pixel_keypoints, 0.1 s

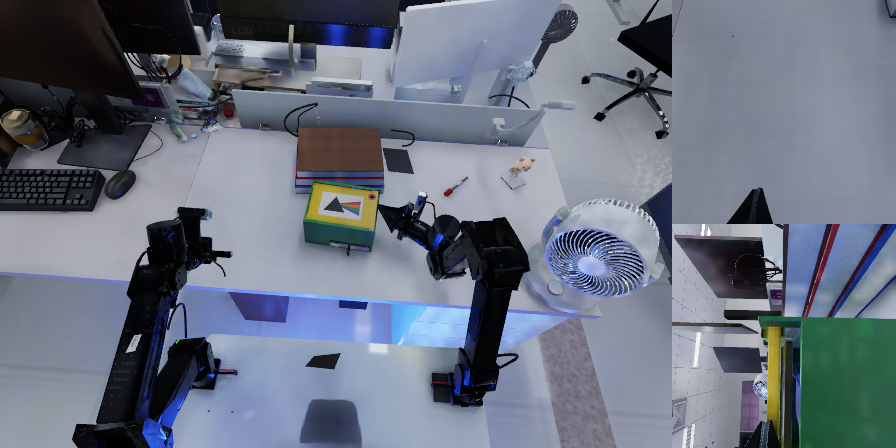R 122 -43 993, -78 -54 32, -2 53 85, 0. L -309 46 873, 2 -22 97, 100 7 -1, 0. Camera 932, 2 -52 -85

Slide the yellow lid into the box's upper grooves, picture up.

R581512502543473502542479502 L349553500375529500366528500
